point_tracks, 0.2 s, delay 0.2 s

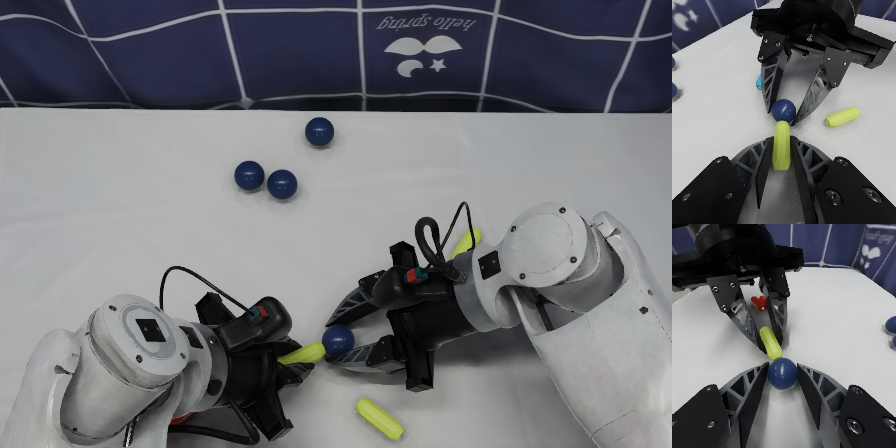R 7 119 840, -78 35 51, -8 -87 48, 35. L -40 137 824, 53 11 84, 50 76 -42, 18. Camera 815, 0 -48 -88
0: (442.8, 305.3, 0.779)
1: (345.3, 366.5, 0.827)
2: (340.7, 316.1, 0.853)
10: (217.5, 364.9, 0.724)
11: (304.9, 376.6, 0.816)
12: (286.7, 345.2, 0.832)

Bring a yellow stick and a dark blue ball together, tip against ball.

0: (442.1, 305.2, 0.778)
1: (344.0, 359.9, 0.830)
2: (340.6, 322.4, 0.849)
10: (217.1, 366.0, 0.723)
11: (307.4, 382.3, 0.814)
12: (284.0, 341.9, 0.834)
